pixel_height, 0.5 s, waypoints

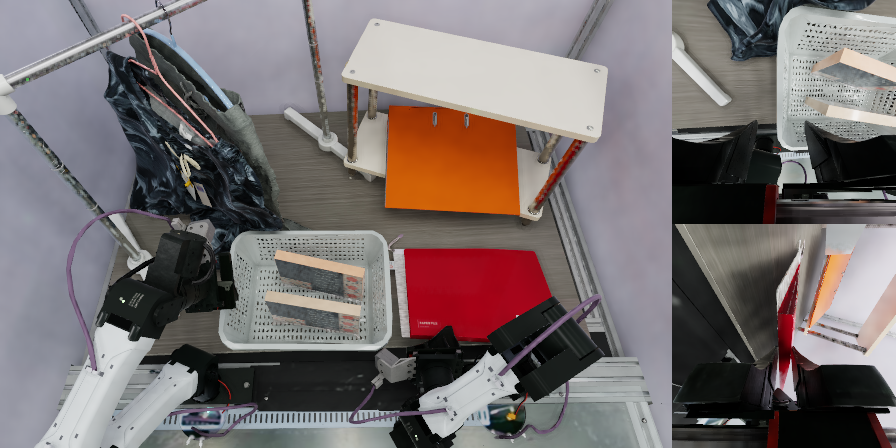R 197 882 253, 0 44 90, 1 -90 44, 20. L -258 792 313, 8 83 56, 99 -11 1, 72. Camera 961, -3 86 51, 100 3 0

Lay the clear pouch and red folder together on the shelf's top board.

R449328100499499496480 L216294170500500500501
